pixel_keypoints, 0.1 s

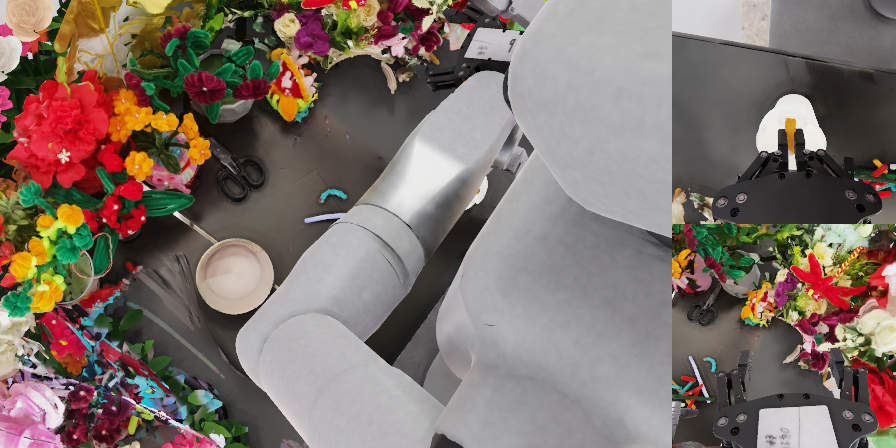R 121 -205 1123, -73 -22 65, 46 -86 23, 70. L 165 -52 1260, 7 19 98, -45 88 -14, 5. Camera 1249, 0 -28 -96

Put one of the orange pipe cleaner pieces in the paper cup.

L633405504625451504631430504
